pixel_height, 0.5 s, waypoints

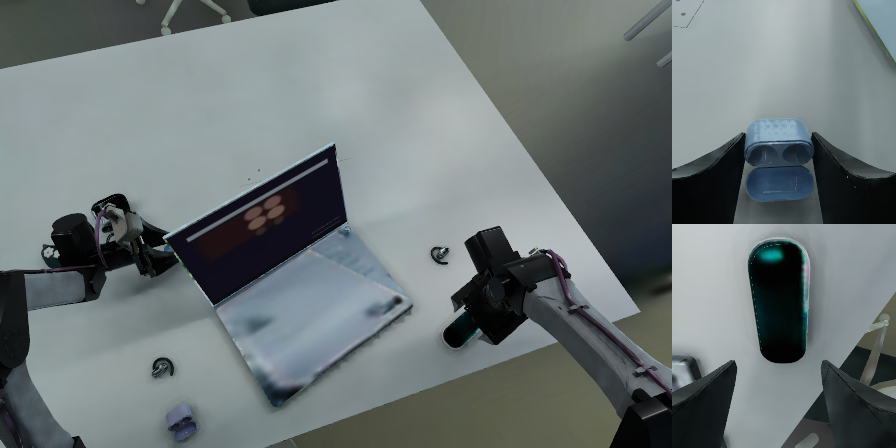R 277 824 225, 14 98 12, 60 2 -80, 63. L -331 852 395, 90 15 42, 43 -8 -90, 48. Camera 895, 1 88 47, 100 -1 0

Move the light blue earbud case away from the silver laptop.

R472320071500500500501 L165250040498487499493
